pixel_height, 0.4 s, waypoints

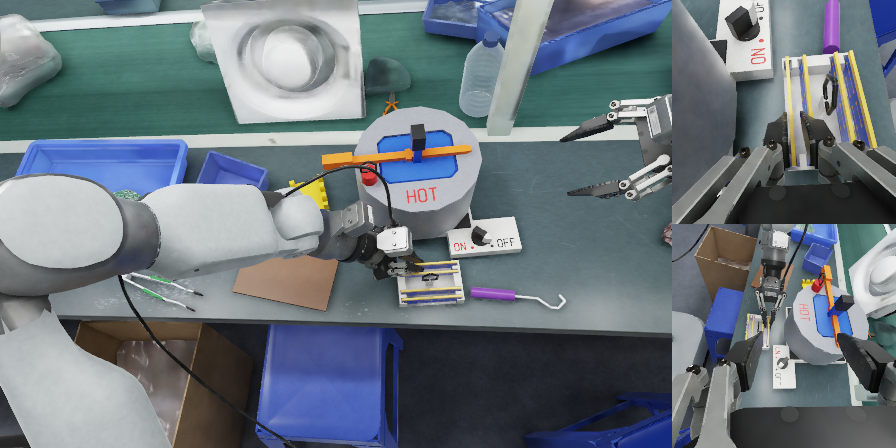R 227 519 323, -74 65 16, -1 -24 97, 69. L 52 822 318, 63 77 4, 4 3 -100, 12. Camera 850, -11 89 45, 99 12 0

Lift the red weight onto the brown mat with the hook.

R571167331500500500501 L419263041499499500499
